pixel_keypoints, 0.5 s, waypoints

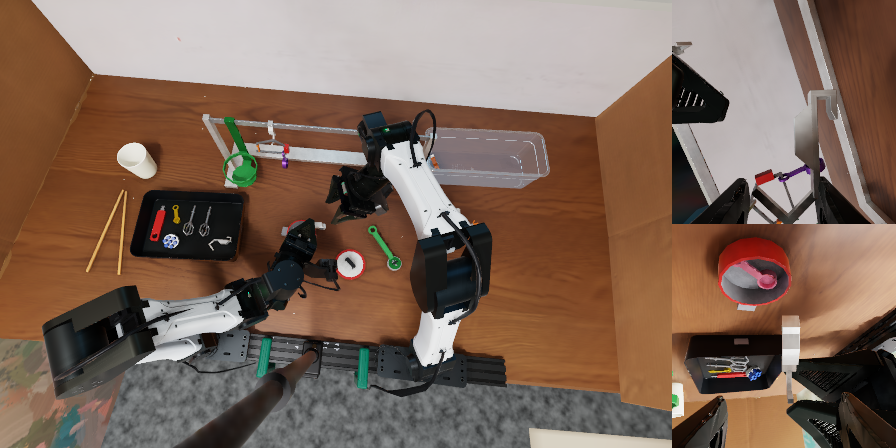R -6 -31 754, -60 47 65, 20 87 -45, 50. L -65 8 770, 32 -76 56, -34 46 82, 29. Camera 871, 1 -34 -94

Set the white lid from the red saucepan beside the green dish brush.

R524451525488475522492508529 L451571500471508485473502516
